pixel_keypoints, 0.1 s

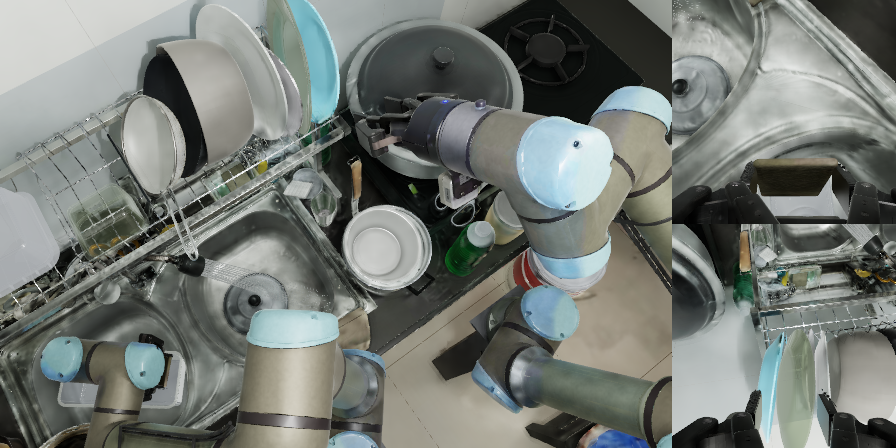R 54 -149 700, -50 -32 80, -83 45 -34, 48. L -392 331 1170, 25 33 91, -12 94 -31, 63. Camera 1264, 0 -36 -93

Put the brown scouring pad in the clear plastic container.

R597359500558323499520349501 L276717560306738559309710549
